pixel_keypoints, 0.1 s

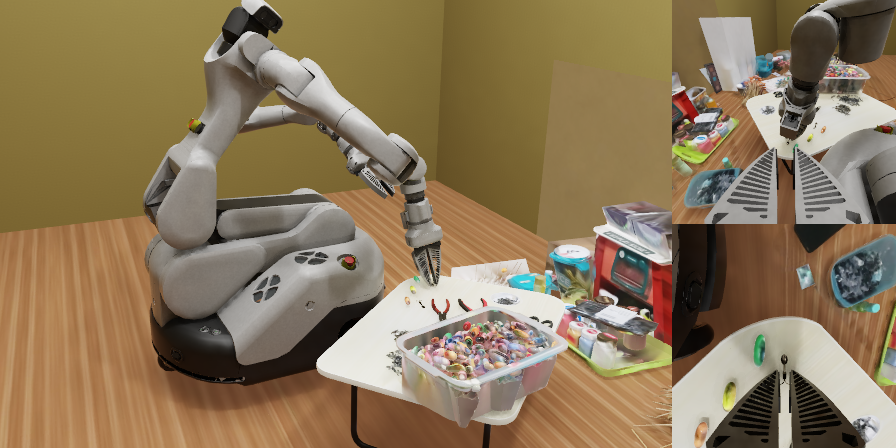R 276 162 2111, 22 95 21, 92 -27 27, 12. L 155 -95 2219, 52 73 -45, -79 21 -57, 21. Base. Head -54 47. Camera 895, 0 -94 -34

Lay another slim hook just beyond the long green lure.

R587525500588587499602580501 L530412500545455499557451501 B500500500
